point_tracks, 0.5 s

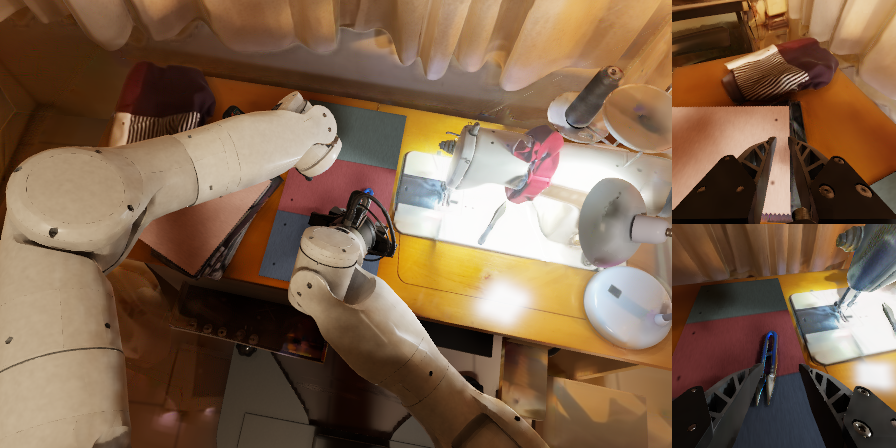R 47 -5 834, 27 -29 92, 92 36 -15, 45. L -182 -121 860, -53 -2 85, 55 -77 33, 15. Camera 800, -1 -40 -92
0: (345.7, 243.5, 0.724)
1: (345.5, 214.6, 0.839)
2: (379.4, 227.8, 0.829)
10: (263.5, 151.1, 0.758)
11: (243.3, 151.5, 0.865)
12: (231.4, 165.4, 0.854)

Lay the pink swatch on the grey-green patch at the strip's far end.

0: (339.4, 242.5, 0.728)
1: (342.4, 213.5, 0.843)
2: (375.3, 227.1, 0.832)
10: (263.4, 151.2, 0.758)
11: (243.1, 151.5, 0.865)
12: (231.3, 165.3, 0.854)
